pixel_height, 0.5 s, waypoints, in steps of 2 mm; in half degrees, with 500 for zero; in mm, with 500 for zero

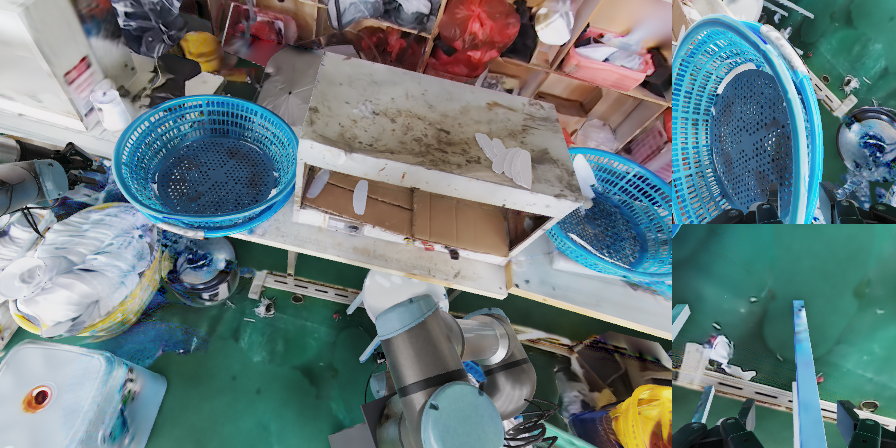R 390 1426 341, -16 85 50, -97 -5 -22, 70. L -518 745 585, 52 75 40, -60 66 -46, 36. Camera 1703, 11 83 55, 99 -13 0

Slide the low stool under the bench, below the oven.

R381350137499498501499 L096176479500500500501
